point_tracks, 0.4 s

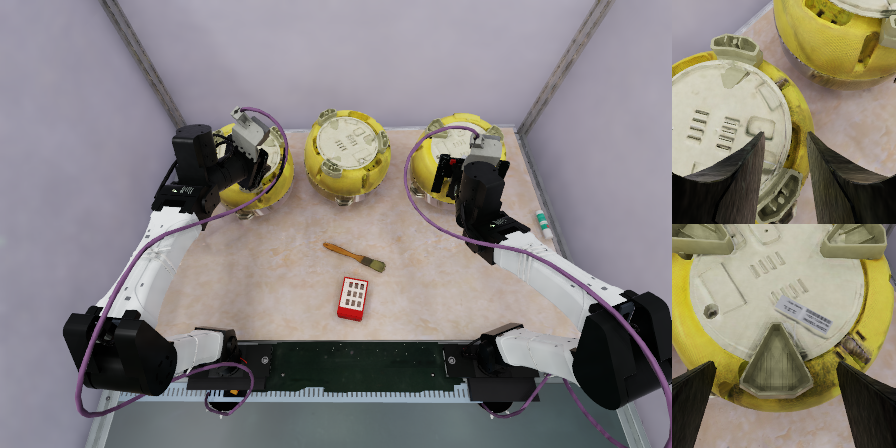R 301 -120 789, 21 -71 68, 98 15 -15, 88. L -168 -141 759, 50 -49 71, 77 63 -11, 30. Camera 852, -4 -50 -87
0: (464.8, 207.5, 0.708)
1: (439.2, 170.8, 0.797)
2: (486.1, 176.4, 0.781)
10: (223.5, 184.0, 0.674)
11: (270.6, 169.3, 0.756)
12: (254.3, 156.1, 0.762)

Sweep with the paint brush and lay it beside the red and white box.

0: (467.0, 206.2, 0.690)
1: (440.2, 170.2, 0.782)
2: (488.5, 175.5, 0.764)
10: (223.5, 184.0, 0.674)
11: (270.7, 169.3, 0.756)
12: (254.2, 156.0, 0.762)
